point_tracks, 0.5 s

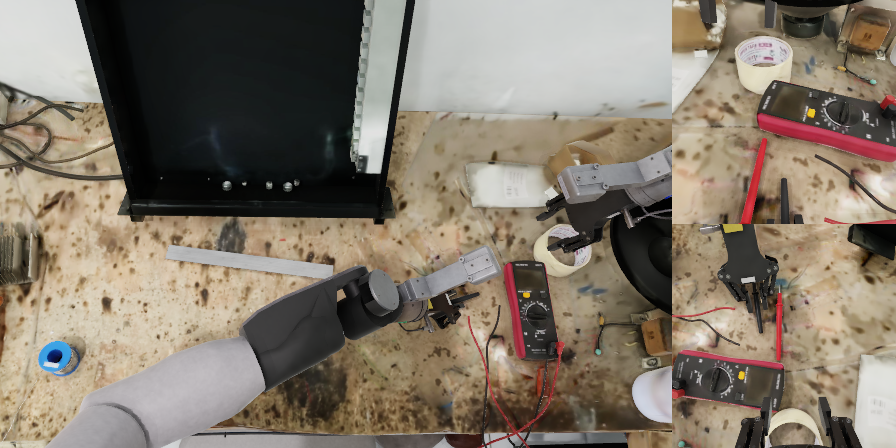R 344 10 812, -48 42 77, -16 -90 40, 44. L 206 133 891, 63 10 77, 31 88 -37, 18. Camera 860, 9 -42 -90
0: (620.5, 195.2, 0.720)
1: (558.7, 248.9, 0.800)
2: (545.5, 212.1, 0.825)
10: (419.5, 301.5, 0.798)
11: (458.5, 310.6, 0.884)
12: (449.8, 290.3, 0.898)

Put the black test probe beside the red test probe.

0: (620.4, 195.3, 0.720)
1: (558.8, 249.1, 0.800)
2: (545.5, 212.1, 0.825)
10: (420.3, 298.7, 0.780)
11: (460.2, 309.0, 0.865)
12: (450.8, 287.1, 0.880)
